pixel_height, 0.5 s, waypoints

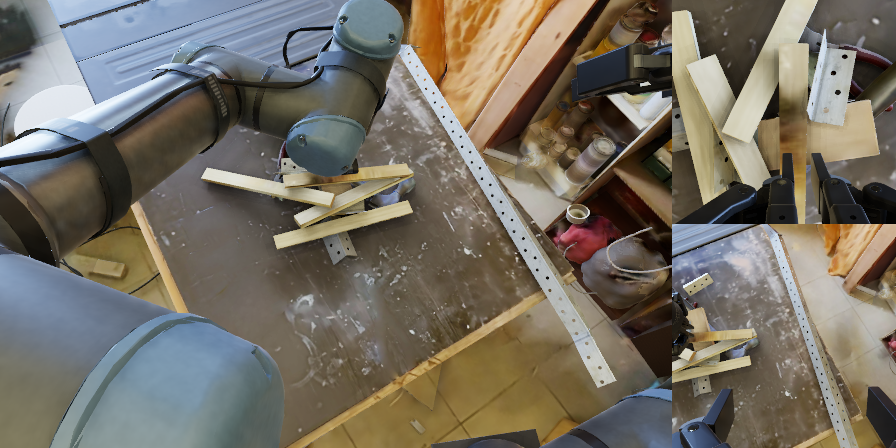R 295 340 319, -6 87 49, 99 1 11, 88. L 38 671 450, -7 99 10, -18 -11 98, 14. Camera 779, 5 90 44, 100 -6 0

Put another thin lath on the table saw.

R619089439500500500501 L332176054499501500522
